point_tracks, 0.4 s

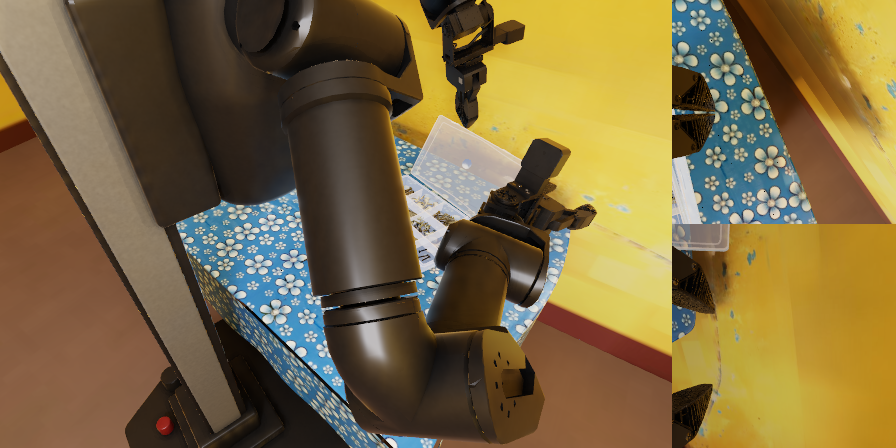R 430 -49 751, 80 -20 57, 57 56 -60, 64. L 321 -246 1005, 25 64 73, 33 65 -69, 0. Camera 697, 0 -72 -69
0: (536.7, 208.9, 0.683)
1: (550.2, 185.7, 0.776)
2: (592.1, 209.8, 0.726)
10: (465.8, 80.2, 0.918)
11: (469.2, 125.9, 0.998)
12: (464.7, 122.0, 1.012)

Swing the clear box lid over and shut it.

0: (537.3, 209.5, 0.682)
1: (550.8, 186.1, 0.776)
2: (592.9, 210.5, 0.725)
10: (452.3, 80.3, 0.894)
11: (456.8, 127.2, 0.974)
12: (452.4, 123.1, 0.988)
